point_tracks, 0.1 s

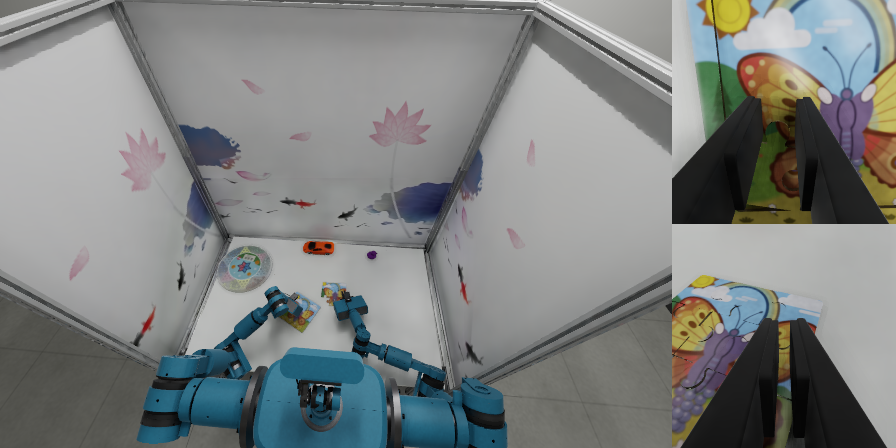R 40 349 1361, -23 -32 92, 96 -19 18, 5. L -207 403 1324, 14 46 88, 81 46 -37, 17. Camera 1294, 1 -65 -76
0: (350.9, 308.6, 1.251)
1: (341.6, 294.7, 1.359)
2: (346.5, 293.5, 1.364)
10: (285.7, 301.9, 1.219)
11: (296.2, 309.3, 1.317)
12: (290.4, 304.9, 1.331)

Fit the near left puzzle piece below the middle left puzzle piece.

0: (350.9, 308.5, 1.251)
1: (341.7, 294.6, 1.359)
2: (346.4, 293.5, 1.363)
10: (285.7, 302.0, 1.221)
11: (296.0, 309.4, 1.319)
12: (290.3, 305.1, 1.333)
